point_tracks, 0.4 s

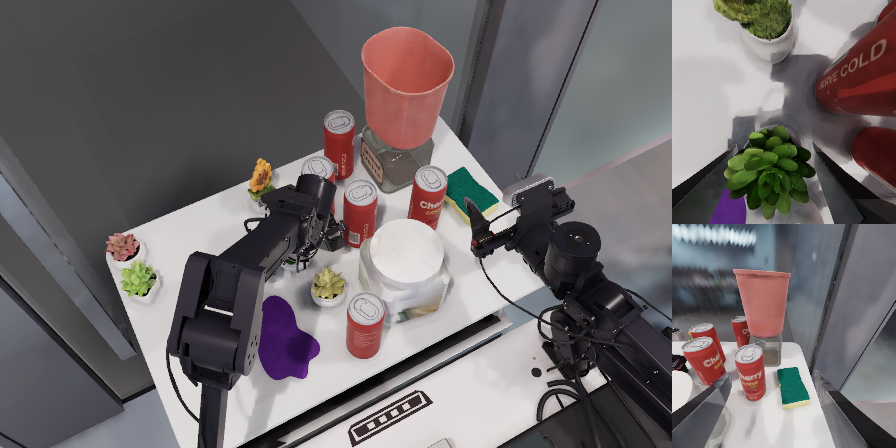R 252 -46 1028, -41 -69 59, 91 -39 17, 87. L -74 51 1152, -16 19 97, 91 -36 22, 87. Camera 1035, 0 -53 -85
0: (541.5, 249.2, 0.957)
1: (466.5, 207.6, 1.019)
2: (525.5, 181.7, 1.037)
10: (301.6, 241.5, 1.035)
11: (321.6, 241.9, 1.164)
12: (265.9, 264.1, 1.140)

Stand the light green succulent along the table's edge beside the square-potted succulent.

10: (302.0, 244.9, 1.046)
11: (319.8, 244.7, 1.174)
12: (266.4, 265.8, 1.150)
